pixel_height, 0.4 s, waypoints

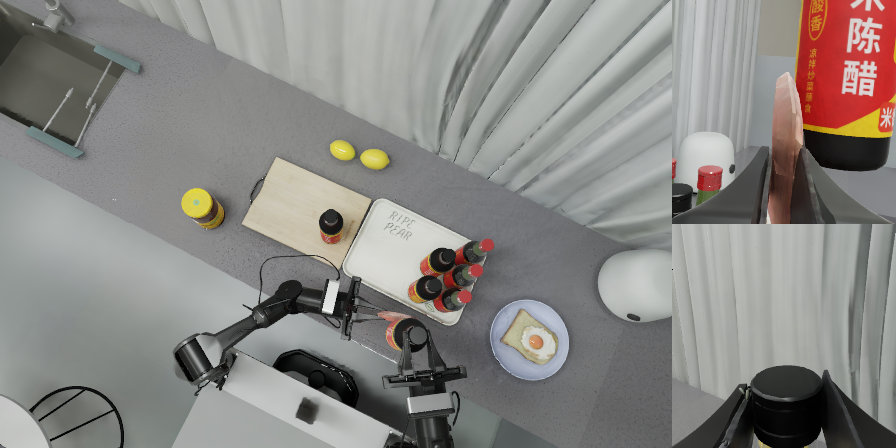R 145 875 -16, -12 -6 99, 99 1 13, 30. L 103 1104 31, 95 -27 -18, -19 -4 -98, 10. Camera 1418, 0 98 21, 100 0 0

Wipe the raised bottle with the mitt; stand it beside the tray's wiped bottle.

R413337538502496503470 L384309380496493472490
